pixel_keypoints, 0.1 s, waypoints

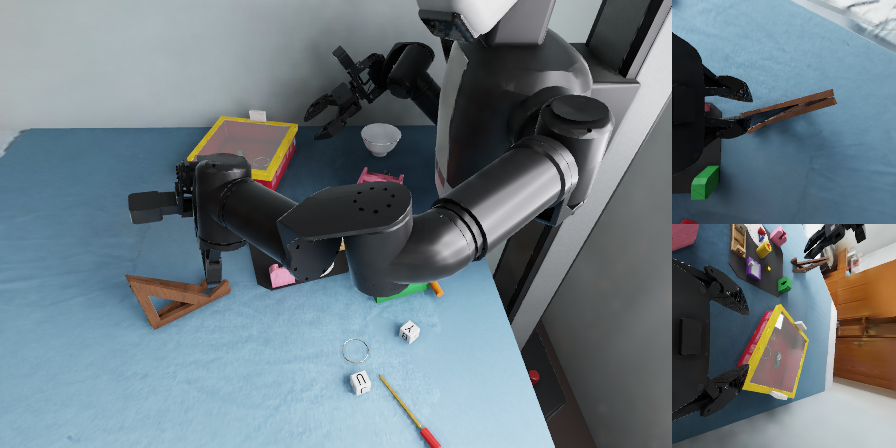R -81 -259 1169, -79 57 21, -31 -67 67, 92. L -250 107 832, -21 75 63, -35 -66 67, 24. Camera 724, 0 -73 -68

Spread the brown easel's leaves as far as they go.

L377515504374571500377591505
